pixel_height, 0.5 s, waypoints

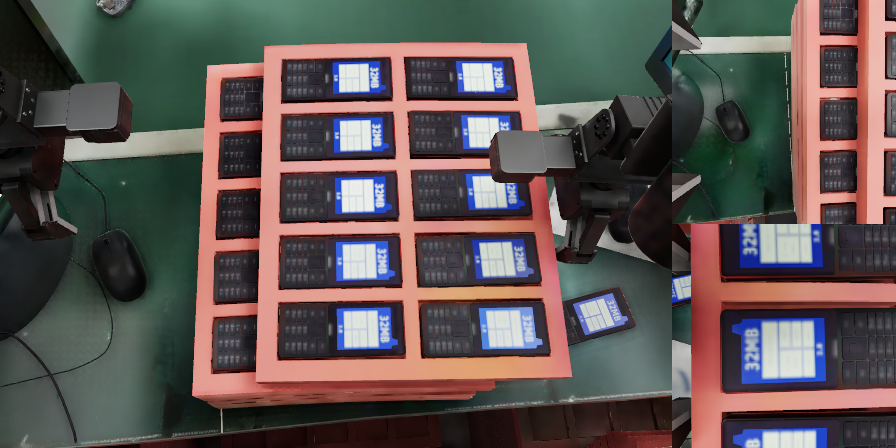R 253 759 284, -16 99 -1, -2 0 100, 107. L -281 684 287, 18 98 1, 2 0 -100, 106. Camera 914, 0 94 34, 100 0 0

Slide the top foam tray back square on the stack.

R472215166501498501500 L055241154500499500501
